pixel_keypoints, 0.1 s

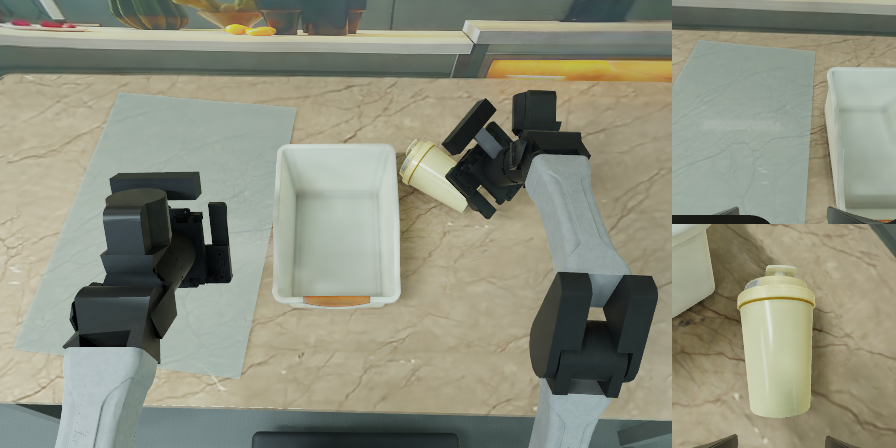R 261 -56 940, -27 1 96, 64 -74 19, 73. L -190 43 740, 2 -34 94, 100 -2 -3, 74. Camera 898, -2 -47 -88

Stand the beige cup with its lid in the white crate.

R688441515628480512661418514 L334609500
